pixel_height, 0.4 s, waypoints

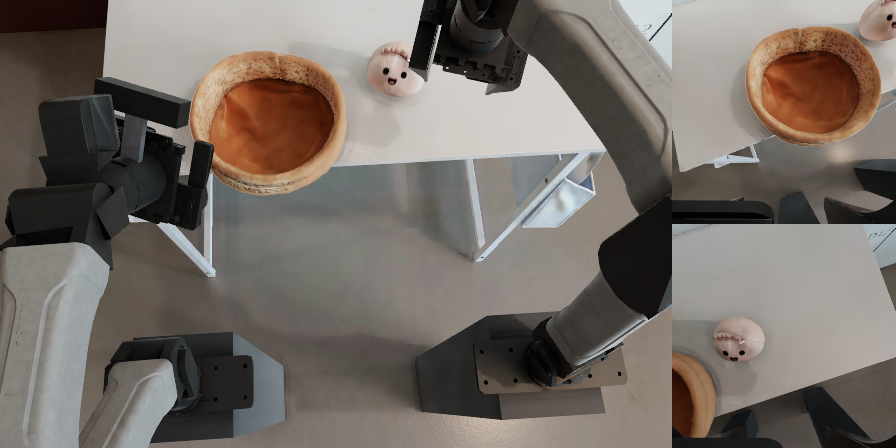R 149 603 379, 11 92 39, 97 -1 -25, 74. L -206 654 252, 19 79 58, 95 0 -31, 74. Camera 789, 0 95 31, 100 0 0

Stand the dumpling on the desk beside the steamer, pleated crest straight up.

R458083186500499500500 L175196136499500500500
